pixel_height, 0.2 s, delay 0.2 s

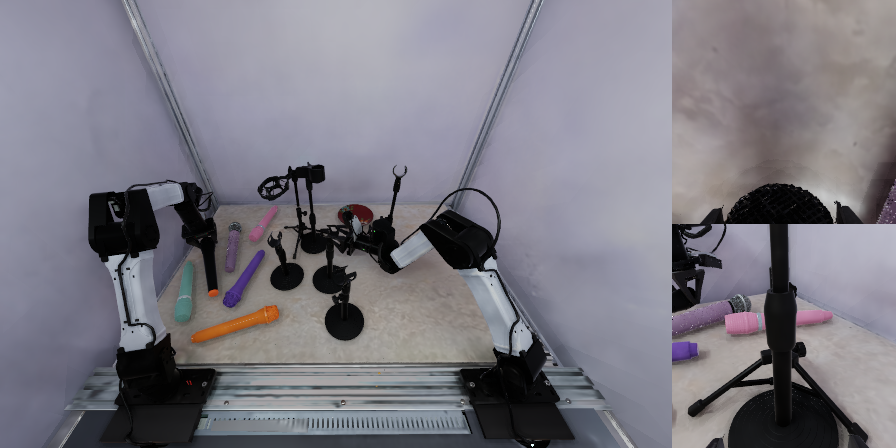R -7 564 611, -87 5 48, 48 -1 87, 57. L -484 614 614, -2 99 11, 91 -3 41, 51. Camera 662, 0 65 76, 100 0 0

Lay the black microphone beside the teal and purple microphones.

R334233098500500500501 L207249032490500500460
